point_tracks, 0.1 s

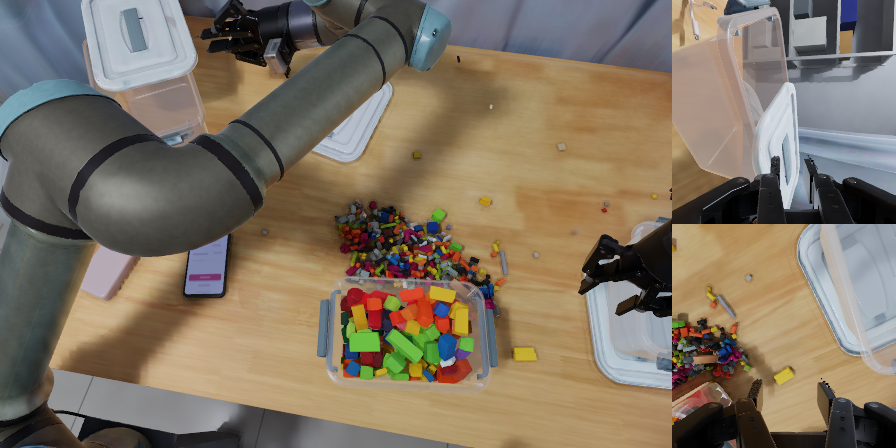R 392 107 629, -14 52 84, 82 54 -20, 52. L -227 -338 789, -94 -1 33, -30 -43 -85, 24. Camera 804, 0 -41 -91
0: (669.7, 259.8, 0.528)
1: (581.5, 282.9, 0.636)
2: (628.1, 311.3, 0.621)
10: (270.7, 30.6, 0.749)
11: (205.8, 29.9, 0.771)
12: (218.6, 48.9, 0.808)

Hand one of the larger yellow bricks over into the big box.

0: (582.9, 280.0, 0.627)
1: (528.6, 326.5, 0.707)
2: (574.2, 335.2, 0.699)
10: (270.7, 30.6, 0.749)
11: (205.7, 29.9, 0.771)
12: (218.7, 49.0, 0.808)
